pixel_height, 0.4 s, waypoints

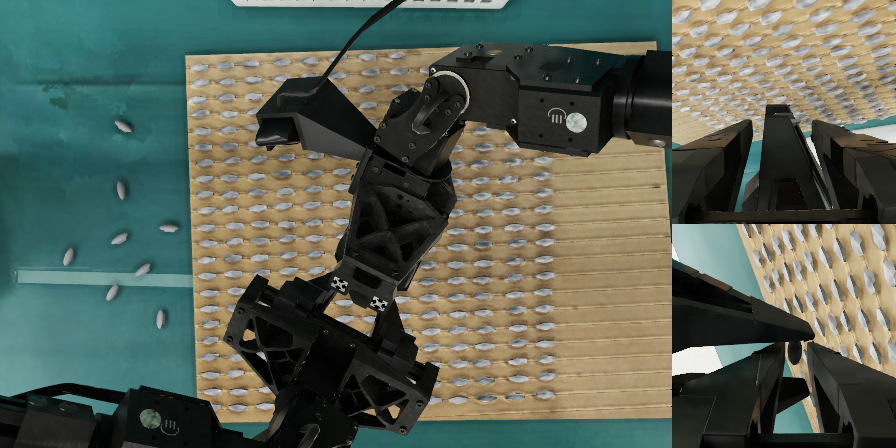R 4 591 -20, -31 70 -64, 32 71 63, 6. L 0 588 -28, 26 83 50, -89 1 45, 29. Camera 686, -3 100 5, 100 3 0

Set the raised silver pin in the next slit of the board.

R376269107502499500496 L350300105499501500499
